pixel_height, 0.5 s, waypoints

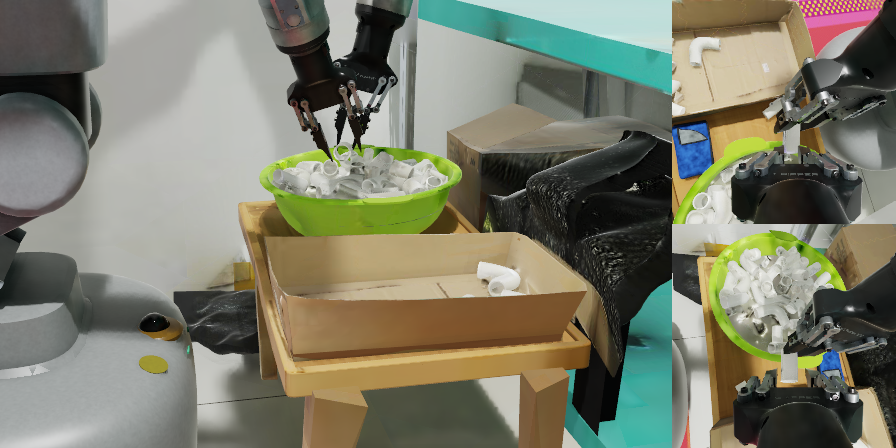R 12 298 1150, 29 89 35, 95 -31 -1, 39. L 14 300 1179, -25 96 -15, -97 -24 10, 19. Camera 477, 0 33 94, 100 0 0

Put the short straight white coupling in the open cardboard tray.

R343151178500500500464 L346146177500500500488
